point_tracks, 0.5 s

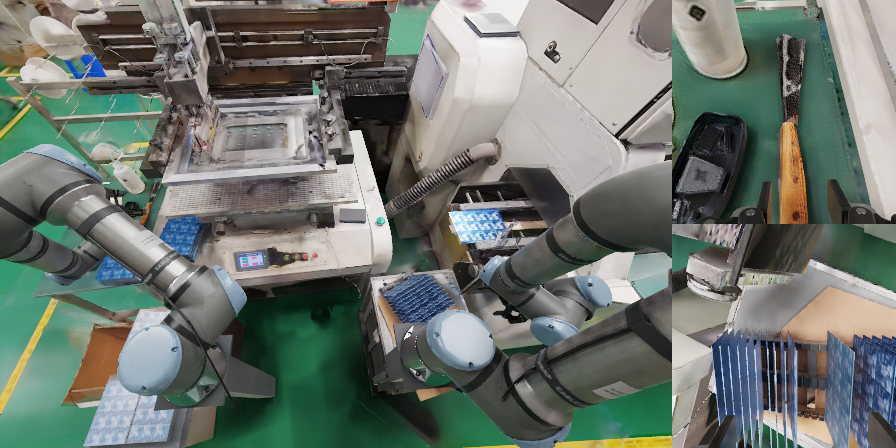R 498 253 883, -28 33 90, 46 87 -17, 88. L -847 -51 1146, -8 -11 99, 100 -7 7, 42. Camera 998, 2 -56 -83
0: (519.4, 297.6, 0.775)
1: (477.7, 285.7, 0.892)
2: (495.9, 315.6, 0.874)
10: (118.2, 214.0, 1.027)
11: (146.1, 211.6, 1.148)
12: (131.1, 212.5, 1.144)

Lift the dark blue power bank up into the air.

0: (519.3, 297.6, 0.775)
1: (477.7, 285.7, 0.892)
2: (495.8, 315.5, 0.874)
10: (95.1, 211.4, 0.892)
11: (138.4, 212.5, 1.005)
12: (117.7, 207.3, 1.016)
